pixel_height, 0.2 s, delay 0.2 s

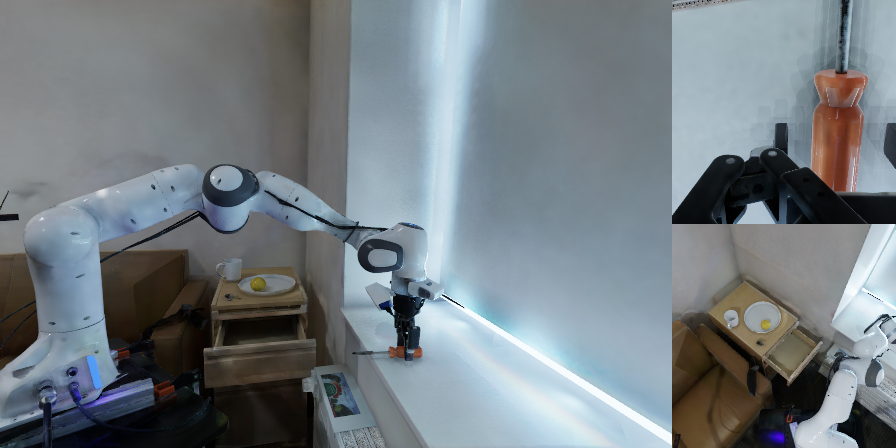R 193 453 836, -1 100 0, -9 0 100, 65. Camera 553, 0 13 99, 100 -2 0

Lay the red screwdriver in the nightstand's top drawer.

R405351100500500499496
